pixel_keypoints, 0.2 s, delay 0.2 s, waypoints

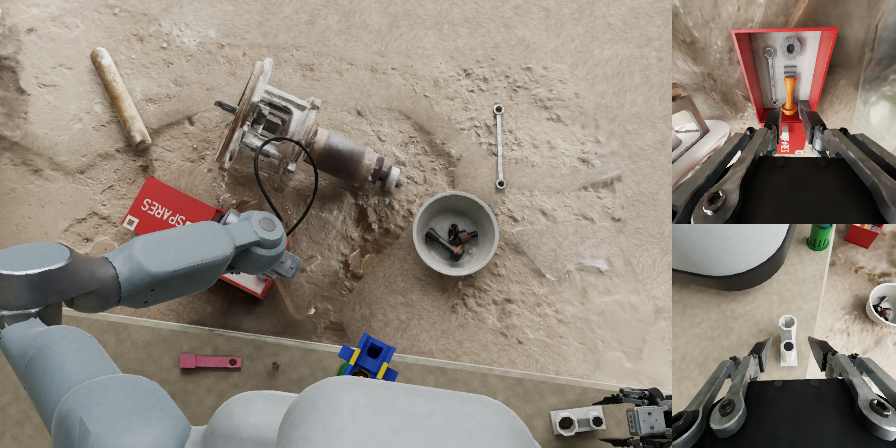R 438 326 1274, -55 24 80, -13 -97 21, 55. L -196 51 1467, -25 7 97, -45 87 -18, 26. Camera 1551, 0 -21 -98

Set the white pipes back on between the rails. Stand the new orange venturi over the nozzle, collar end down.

R813790517755832515745758516 L404537517390555516400528515
